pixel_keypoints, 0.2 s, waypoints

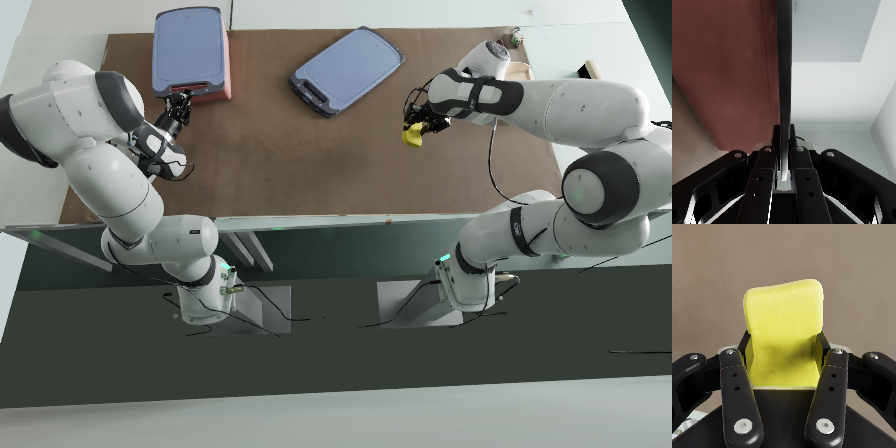R 240 -290 1121, -38 30 88, 92 24 32, 51. L -478 -419 1167, 33 -88 34, 1 -36 -93, 8. Camera 1041, 1 -36 -93

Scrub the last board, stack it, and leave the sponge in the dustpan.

R601328500572358506581363494 L330347487349300491351306483
